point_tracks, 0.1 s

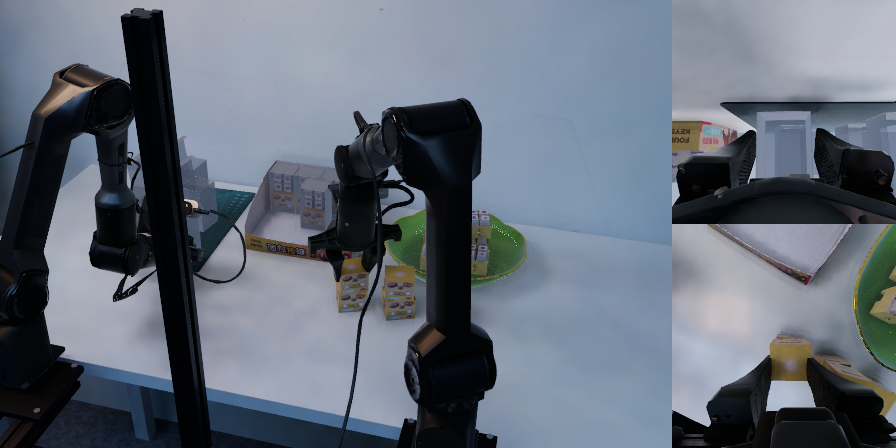R 25 74 1289, -5 73 68, 97 -13 21, 39. L -279 40 1420, 21 -1 98, -97 -13 21, 47. Camera 803, 0 -86 -52
0: (356.8, 214.5, 1.208)
1: (334.1, 272.7, 1.283)
2: (369.5, 267.4, 1.295)
10: (147.6, 249.6, 1.302)
11: (160.1, 244.2, 1.427)
12: (195.3, 249.6, 1.413)

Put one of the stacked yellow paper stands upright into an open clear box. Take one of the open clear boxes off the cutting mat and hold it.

0: (356.8, 214.5, 1.208)
1: (336.3, 272.4, 1.283)
2: (367.4, 267.7, 1.294)
10: (147.8, 247.6, 1.303)
11: (162.0, 242.1, 1.426)
12: (193.4, 246.6, 1.414)
